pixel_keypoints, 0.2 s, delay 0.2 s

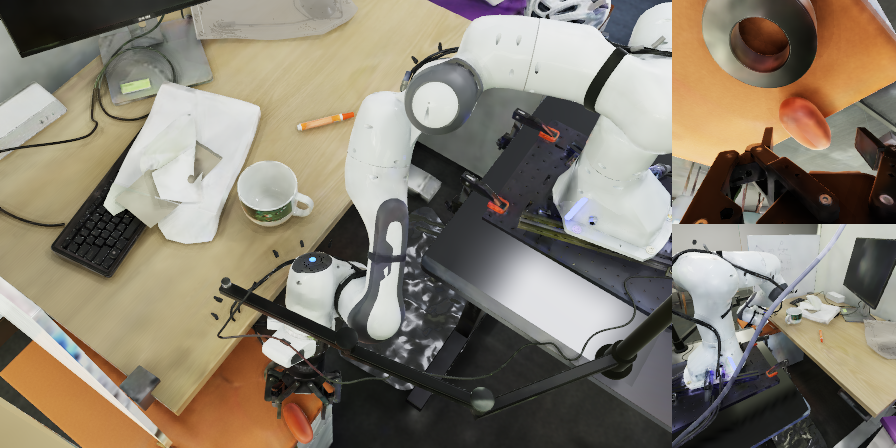R -69 375 1300, -8 91 42, 99 5 9, 82. Camera 1183, 0 -51 -86

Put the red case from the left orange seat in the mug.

R467715505439789504488790503
